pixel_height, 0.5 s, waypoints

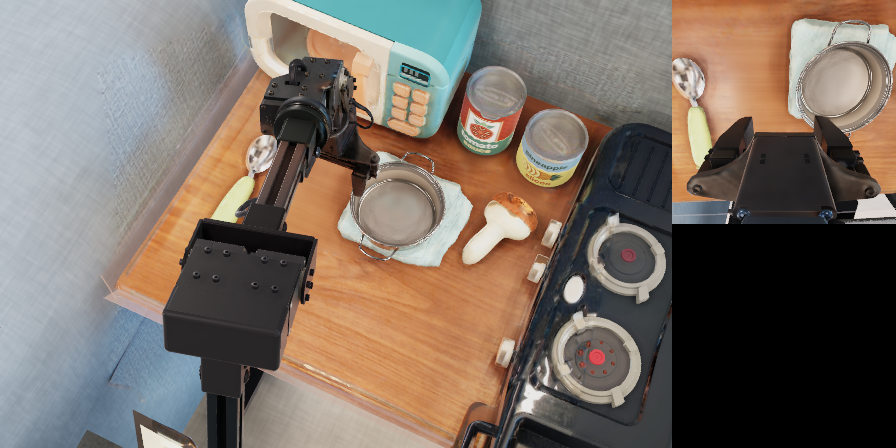R -3 800 425, 7 100 -3, 91 -7 -40, 53. Camera 888, 0 91 42, 100 0 0

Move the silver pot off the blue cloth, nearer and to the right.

R352173073499502498500
